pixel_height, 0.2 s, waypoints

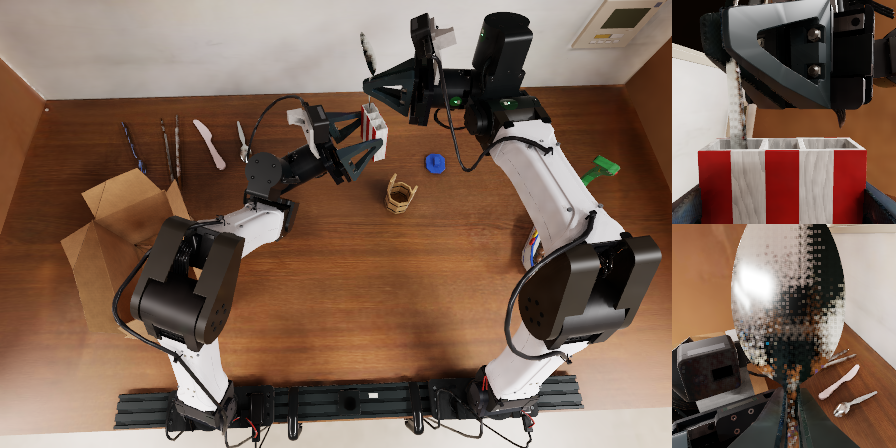R 56 439 401, -99 7 11, 12 19 97, 6. L 57 506 367, 89 -29 35, 31 -18 -93, 66. Camera 793, 0 93 36, 100 0 0

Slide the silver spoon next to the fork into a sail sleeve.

R371093346504500500496 L371132286500503500494
